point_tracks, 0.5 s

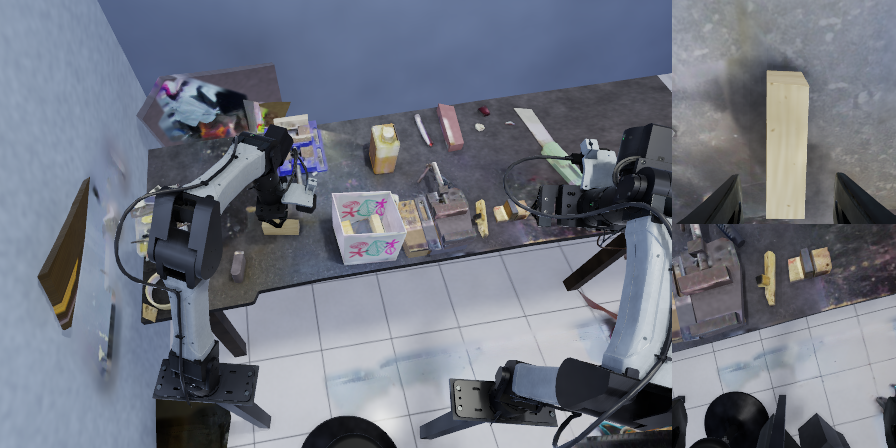R 403 -22 730, 1 4 100, 100 7 -1, 98. L -139 -21 1001, 7 50 86, 1 86 -50, 45. Camera 927, 0 -51 -86
0: (608.5, 206.0, 0.610)
1: (530.5, 209.0, 0.730)
2: (597.6, 213.9, 0.729)
10: (268.3, 186.6, 0.897)
11: (277.9, 227.1, 0.984)
12: (279.6, 204.0, 1.017)

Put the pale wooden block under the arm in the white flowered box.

0: (608.4, 206.0, 0.610)
1: (530.5, 208.9, 0.730)
2: (597.6, 213.8, 0.729)
10: (269.6, 195.3, 0.920)
11: (278.2, 235.0, 1.005)
12: (280.1, 212.4, 1.039)
